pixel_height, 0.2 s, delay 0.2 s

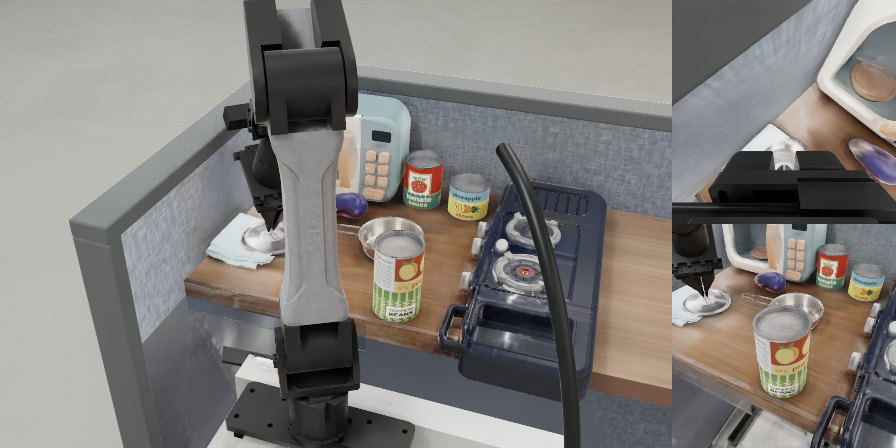R -100 599 916, -25 83 50, 91 3 42, 2. Camera 629, 0 55 84, 100 0 0

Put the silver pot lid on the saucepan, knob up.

R275212055500499500498
